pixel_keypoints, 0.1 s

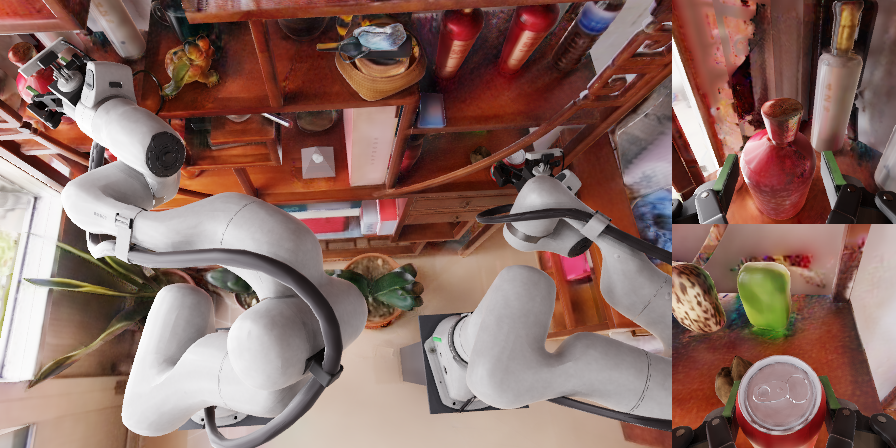R 478 -183 1153, -17 -68 71, 98 -18 6, 67. L -527 -271 770, -79 -49 38, 59 -76 25, 75. Camera 1122, -1 -32 -95

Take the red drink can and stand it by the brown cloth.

R692442502652407501688397501 L252318500236254501195308499
